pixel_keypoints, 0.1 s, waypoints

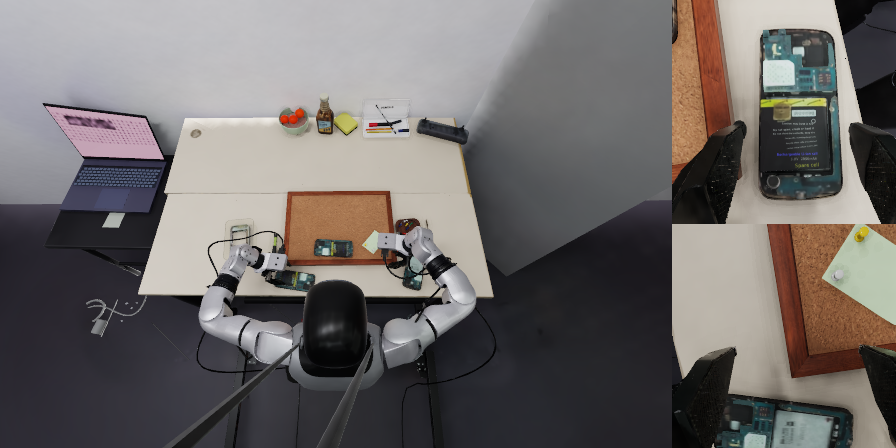R 179 104 976, -35 38 85, 14 -88 45, 73. L -166 165 979, 63 45 64, -17 88 -45, 60. Camera 1002, -1 -44 -90

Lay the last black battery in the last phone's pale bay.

R584536503564577503566534507 L421554500448590503453559498
